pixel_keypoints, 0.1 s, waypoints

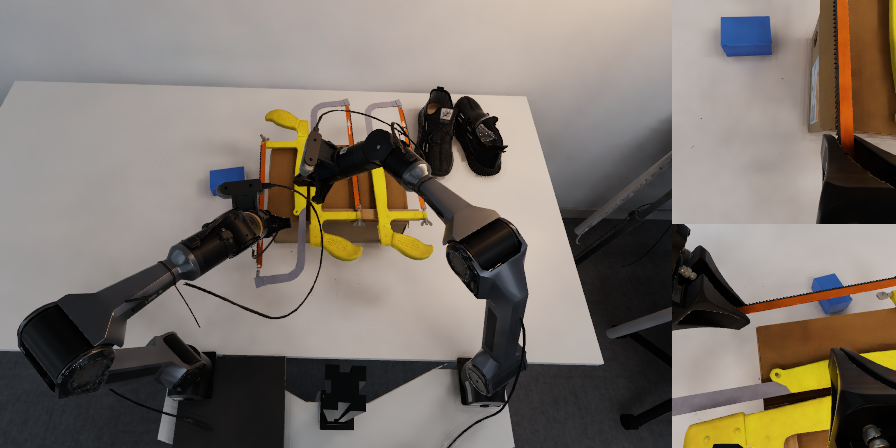R -79 -95 845, -75 19 63, 15 -88 45, 0. L -159 -4 826, 0 -7 100, 100 -8 0, 12. Camera 886, 2 -46 -89

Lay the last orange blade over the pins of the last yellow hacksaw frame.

R504415517461444514463434514 L412506507429500506419500506
